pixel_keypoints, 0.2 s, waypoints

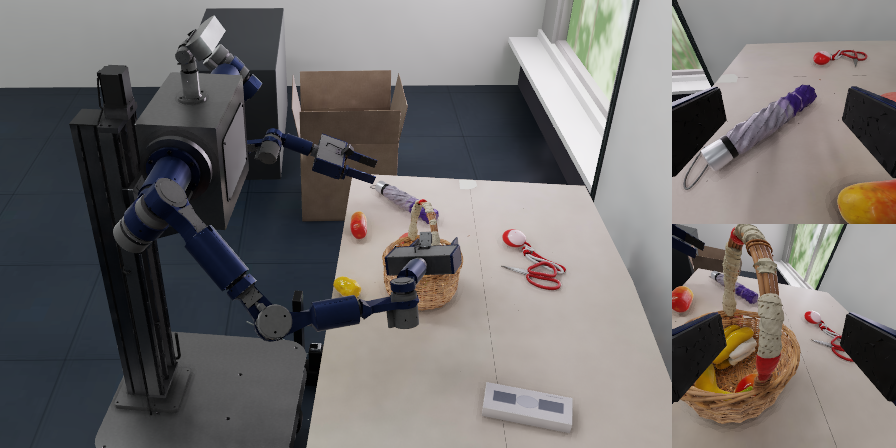R 241 49 1828, 35 -25 91, 93 -5 -37, 86. L 105 -159 2266, 94 32 11, -9 56 -82, 86. Camera 1290, 0 -83 -56

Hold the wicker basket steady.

R587552501580532500620530502 L497402501534435501536409501
